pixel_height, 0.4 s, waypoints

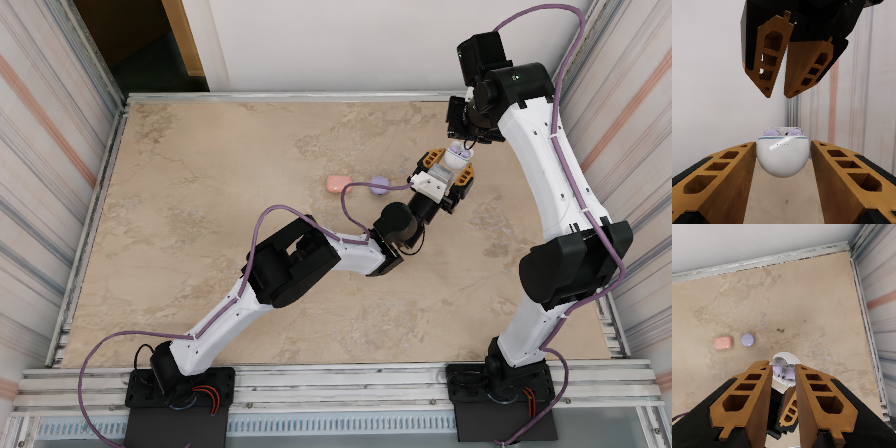R 247 671 583, 7 88 47, 99 1 -17, 20. L 235 736 562, 56 -36 74, 79 -2 -61, 49. Camera 950, 0 87 50, 100 -1 0

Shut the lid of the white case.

R467127284501498500499 L454162209499501502457
